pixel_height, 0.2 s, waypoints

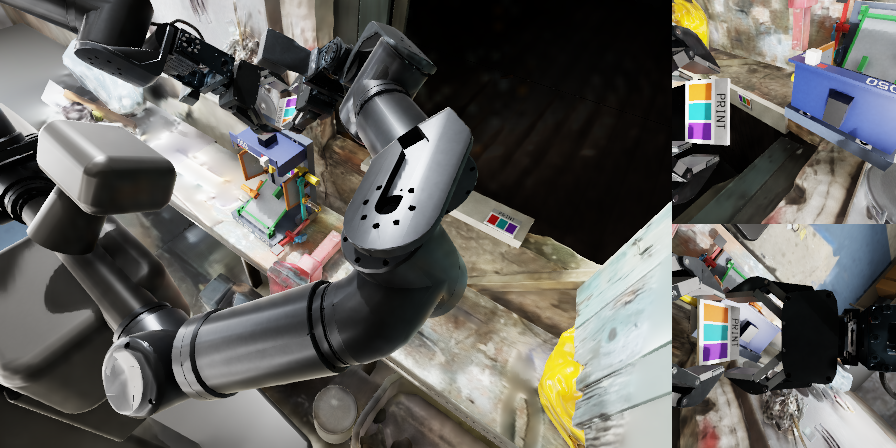R -85 405 626, -55 67 50, 17 -50 85, 69. L -109 418 642, 70 66 27, 16 -51 85, 83. Camera 824, 0 77 64, 100 0 0

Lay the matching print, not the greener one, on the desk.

R293109420500500500485 L283112403499500500501
